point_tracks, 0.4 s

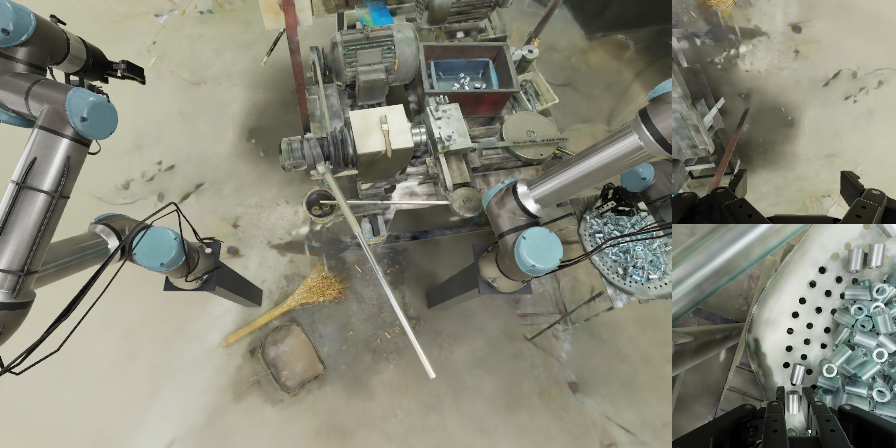R 959 -54 1195, -6 38 92, 46 83 -32, 20. L -521 -357 824, 2 -13 99, -100 -3 2, 88. Camera 1846, -2 -34 -94
0: (631.7, 193.5, 1.085)
1: (598.5, 204.6, 1.202)
2: (606.4, 213.6, 1.189)
10: (89.5, 63.0, 0.705)
11: (104.6, 79.6, 0.825)
12: (147.5, 80.5, 0.824)

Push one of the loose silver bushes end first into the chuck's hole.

0: (629.2, 194.8, 1.094)
1: (596.6, 205.7, 1.211)
2: (604.4, 214.7, 1.198)
